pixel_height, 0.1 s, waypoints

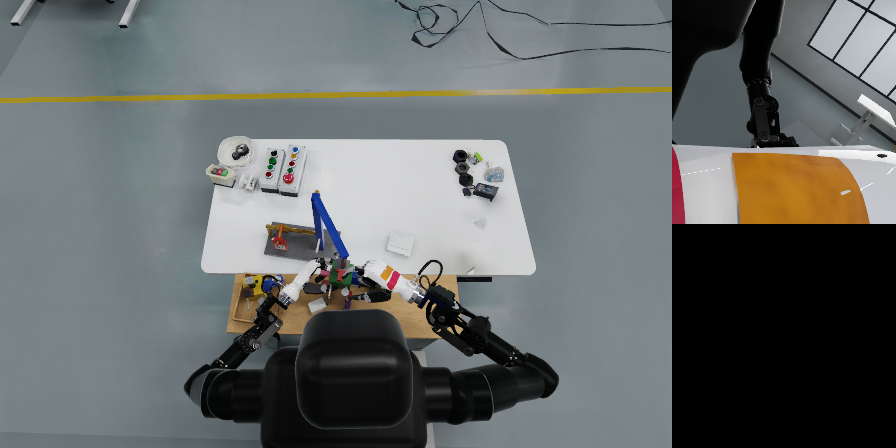R 30 952 278, -92 11 -39, -39 -51 77, 51, tips -71 104 182, -80 181 200, -69 120 144, -87 119 134, -108 124 126. L -3 1079 347, 97 -16 -18, 18 -3 98, 63, tips -1 128 174, 1 211 182, 17 144 132, 32 153 122, 53 161 116. Camera 1237, 0 90 44, 100 1 0

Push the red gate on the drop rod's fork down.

R354287281501500500499t500501500i500498500 L337277158500500500484t500499500i500500500
